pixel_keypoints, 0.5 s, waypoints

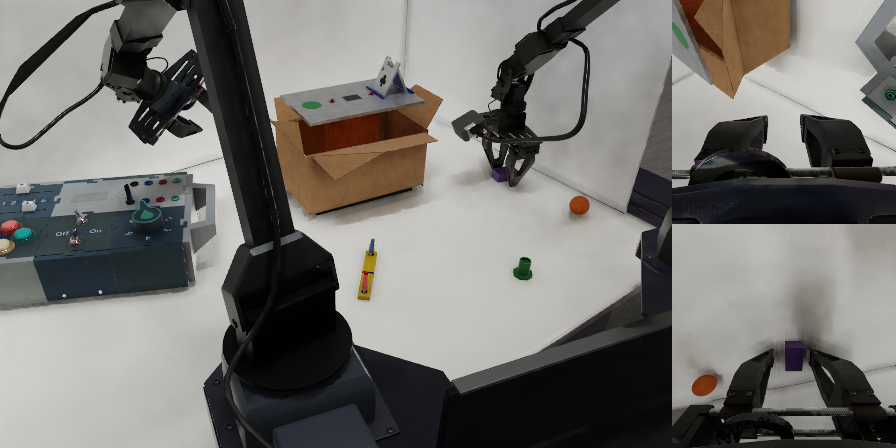R 331 -103 1170, 5 82 57, -30 -53 79, 48. L -215 -171 964, 31 15 94, -67 73 10, 29. Camera 586, 0 -83 -56

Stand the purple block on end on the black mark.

R674335500671426512662414490 L324302500359356500376326500
